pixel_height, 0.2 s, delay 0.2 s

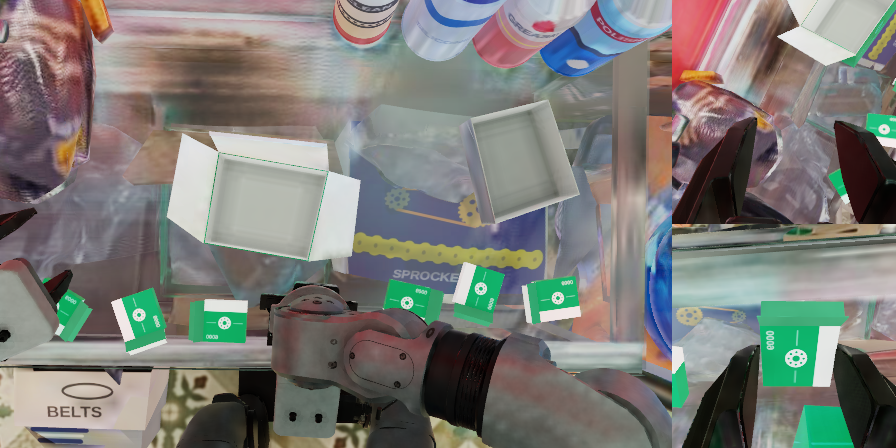R 11 686 -73, 1 100 0, -99 1 11, 37. L -180 540 -13, 45 76 47, 38 31 -87, 45. Camera 699, 5 100 1, 100 -5 0

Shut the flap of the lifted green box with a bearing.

R312319064494513501489 L100288158513530510499
